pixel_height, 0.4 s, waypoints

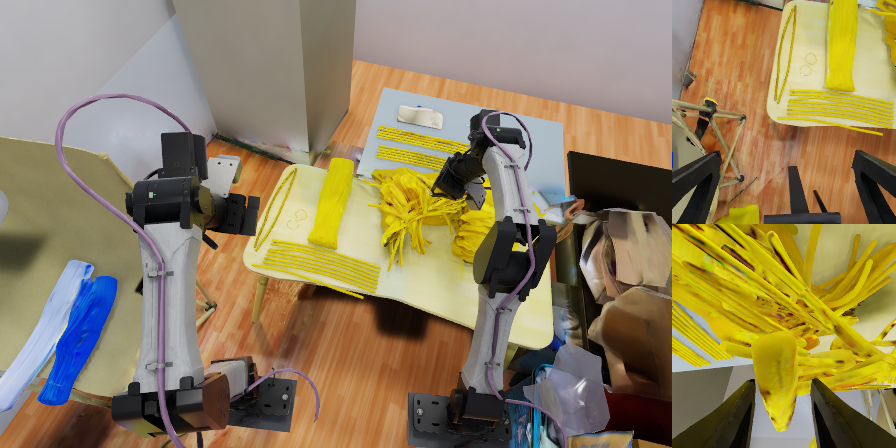R 271 769 568, -33 91 24, -50 4 -86, 38. L -189 603 378, 7 87 48, 99 0 -14, 90. Camera 919, 2 86 51, 100 -2 0

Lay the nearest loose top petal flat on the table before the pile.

R460202172498461463501
